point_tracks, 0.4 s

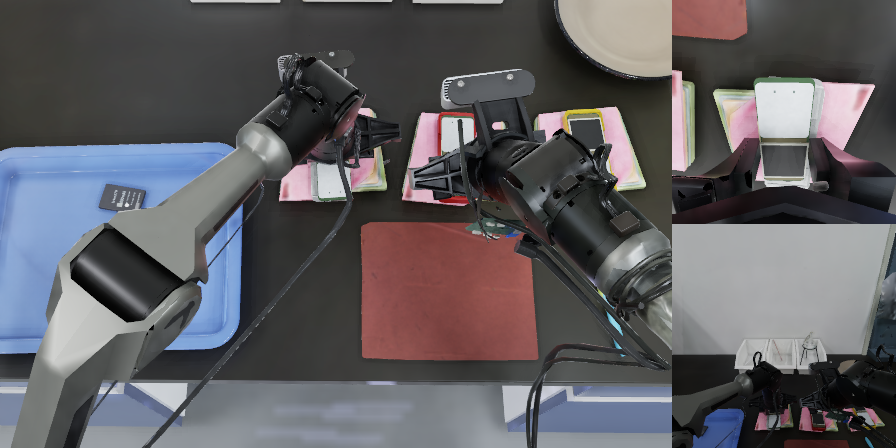R 146 -66 770, -8 -16 98, -99 15 -5, 61. L -5 -91 908, 4 12 99, -100 8 3, 41. Camera 854, -1 -38 -93
0: (509.7, 171.7, 0.652)
1: (511.5, 155.7, 0.772)
2: (436.5, 167.1, 0.768)
10: (327.1, 126.5, 0.789)
11: (307.9, 153.0, 0.909)
12: (356.4, 149.1, 0.907)

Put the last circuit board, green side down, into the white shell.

0: (510.1, 171.6, 0.652)
1: (511.9, 155.5, 0.772)
2: (436.6, 167.0, 0.768)
10: (323.2, 116.5, 0.772)
11: (319.1, 136.5, 0.892)
12: (335.4, 135.6, 0.892)
